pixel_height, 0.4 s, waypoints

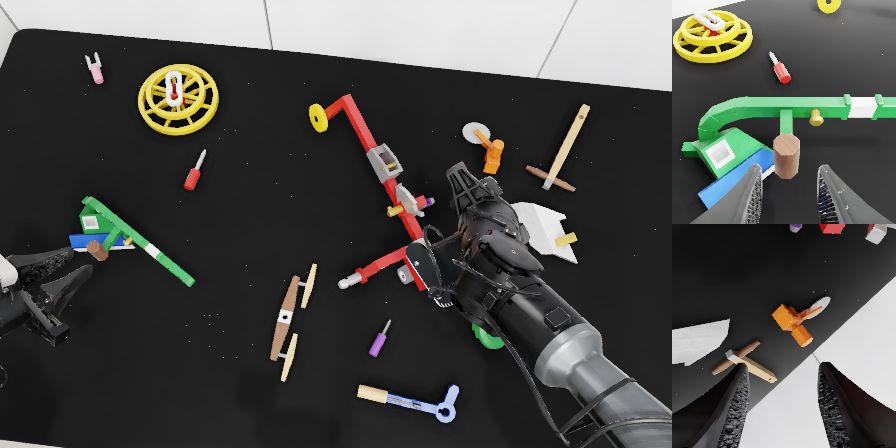R 177 679 289, 18 74 65, -56 -47 69, 36. L -314 710 224, 54 50 68, 78 0 -62, 29. Camera 800, 0 93 36, 100 0 0

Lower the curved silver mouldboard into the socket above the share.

R528229097475527485501 L072265090500500500501
